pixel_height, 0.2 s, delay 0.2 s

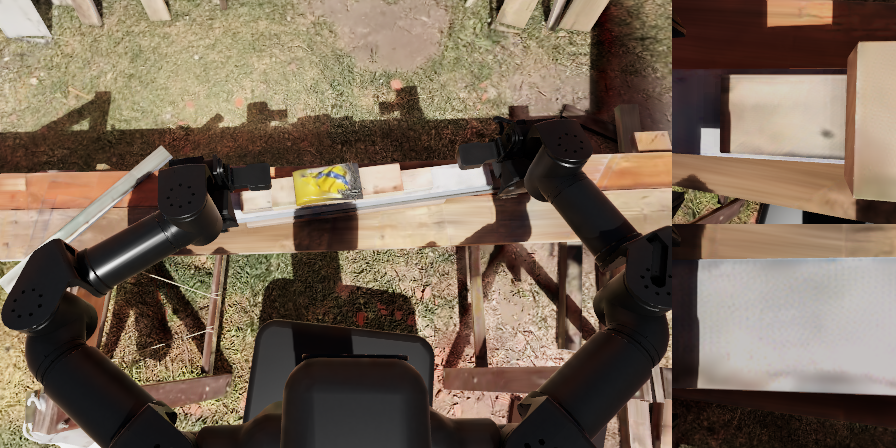R 380 978 383, -1 100 0, -14 -1 99, 105. L -258 945 292, -1 100 0, 14 0 -99, 104. Camera 1015, 0 97 26, 100 0 0

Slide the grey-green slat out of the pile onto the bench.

R493177032500500500500 L224209065500500500500
